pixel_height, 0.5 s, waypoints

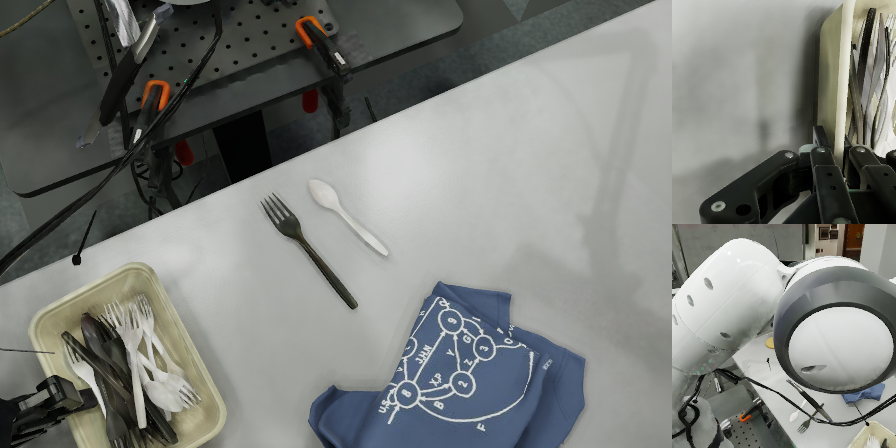R -282 781 71, 45 85 29, 73 -53 43, 10. Camera 808, 0 94 34, 100 0 0

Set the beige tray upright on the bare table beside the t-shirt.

R087396028510500481501
